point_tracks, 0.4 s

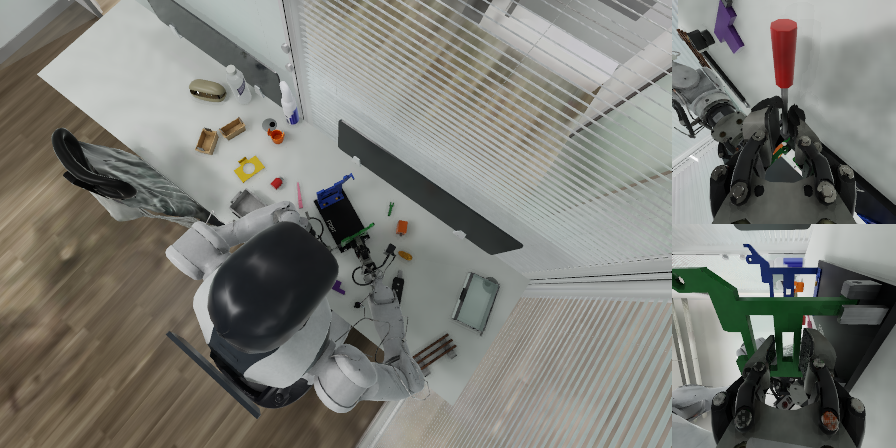R 83 58 1245, -37 -91 21, 0 22 98, 29. L -41 117 1285, 55 62 56, -34 -45 83, 5. Camera 1312, 1 -22 -98
0: (368.3, 266.3, 1.220)
1: (357.1, 237.4, 1.221)
2: (356.3, 239.5, 1.269)
10: (308.9, 234.9, 1.218)
11: (325.2, 250.6, 1.296)
12: (327.1, 253.8, 1.275)

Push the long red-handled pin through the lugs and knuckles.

0: (368.2, 266.3, 1.220)
1: (357.1, 237.4, 1.222)
2: (356.4, 239.4, 1.268)
10: (311.0, 233.8, 1.218)
11: (327.4, 249.8, 1.294)
12: (328.9, 252.3, 1.277)
